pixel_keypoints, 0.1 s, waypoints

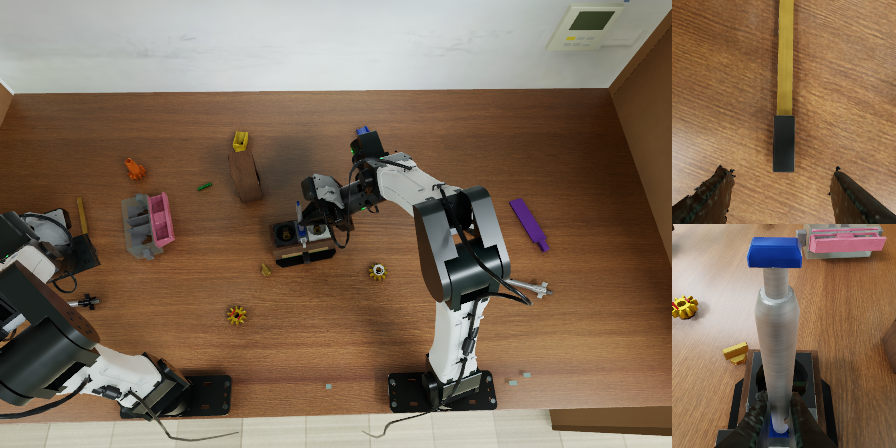R -64 -10 846, -88 36 32, -22 -89 41, 10. L -538 64 875, -21 -4 98, 92 -35 19, 51. Camera 878, 2 -43 -90

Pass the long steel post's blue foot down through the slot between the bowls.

R521459502472515492466471512 L220557499261537499231554501
